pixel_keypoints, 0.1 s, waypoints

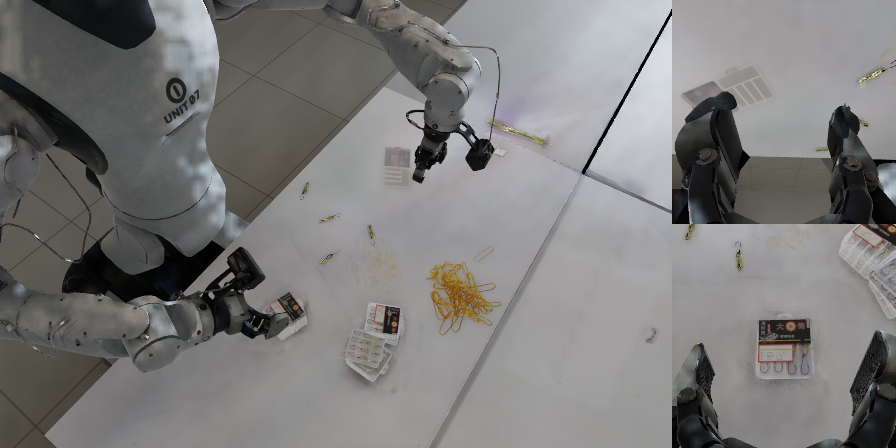R -121 147 941, 71 -12 69, 57 67 -47, 106. L 202 -128 1117, -7 56 82, -48 70 -52, 63. Camera 979, 0 -58 -82

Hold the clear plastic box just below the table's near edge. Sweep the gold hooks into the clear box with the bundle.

R383637500422580499454650501 L593350546576416548582391538
